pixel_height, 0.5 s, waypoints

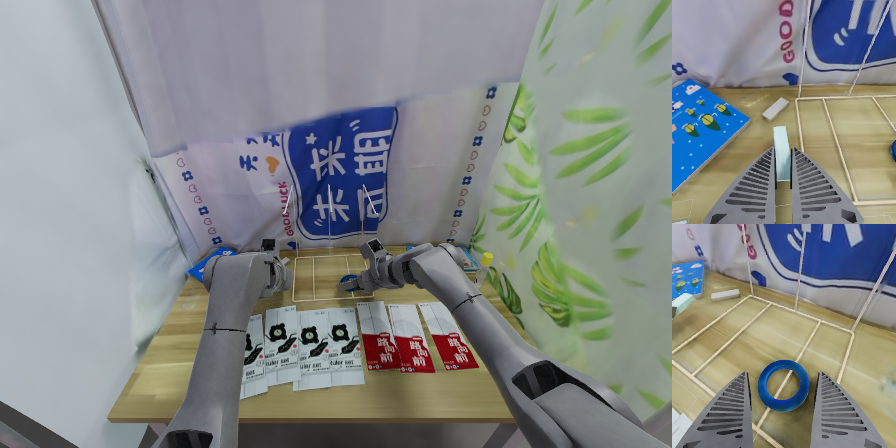R 53 628 641, -41 71 57, 82 1 58, 89. L -169 593 613, -5 71 70, 100 0 6, 20. Base. Camera 650, 0 54 84, 100 0 0

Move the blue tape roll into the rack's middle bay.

R352281021500500499466 L303278037501508500488
